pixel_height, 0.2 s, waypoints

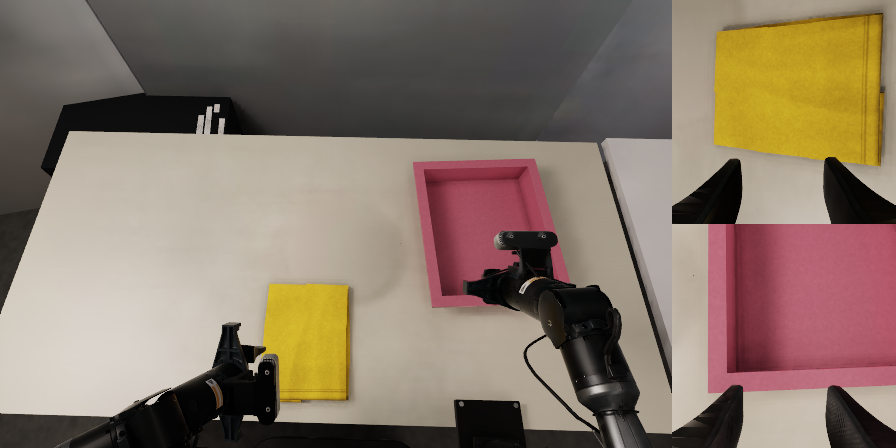R 280 674 215, 2 89 45, 100 -1 -3, 44. L -126 696 80, 32 87 38, 2 40 -92, 45. Camera 887, 0 90 43, 100 0 0

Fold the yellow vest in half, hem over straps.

R501281213500500500501 L258366197500499497499
